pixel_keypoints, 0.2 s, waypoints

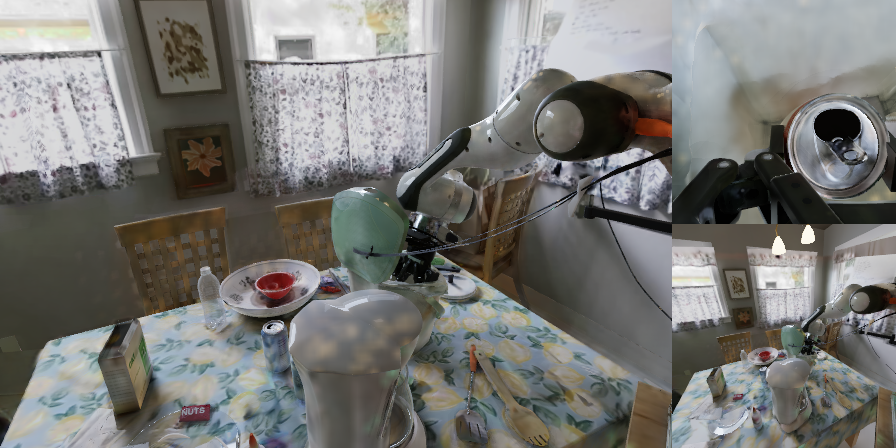R 183 191 1006, -30 95 9, -54 -25 80, 55. Camera 701, -6 -93 -37

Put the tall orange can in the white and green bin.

R583545499578616506560600498
